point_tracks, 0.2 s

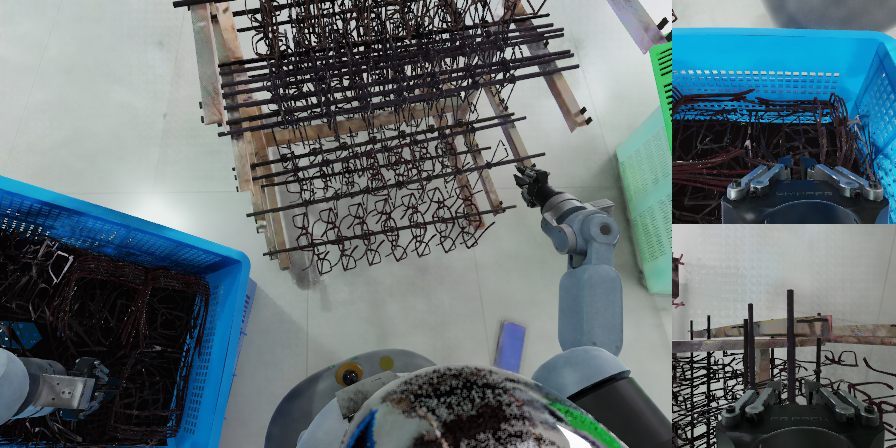R 459 -133 1021, -10 -52 85, 13 84 53, 25. L -407 303 747, 5 37 93, -9 93 -36, 11. Camera 1389, 0 -38 -93
0: (542.0, 193.2, 0.920)
1: (518.1, 163.4, 1.009)
2: (516.1, 179.4, 1.033)
10: (74.0, 388.1, 0.635)
11: (114.0, 396.5, 0.741)
12: (118.8, 378.6, 0.752)

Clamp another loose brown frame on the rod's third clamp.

0: (542.1, 193.2, 0.920)
1: (518.2, 163.1, 1.009)
2: (516.1, 179.7, 1.034)
10: (79.1, 406.6, 0.638)
11: (114.6, 412.1, 0.744)
12: (119.5, 392.8, 0.756)
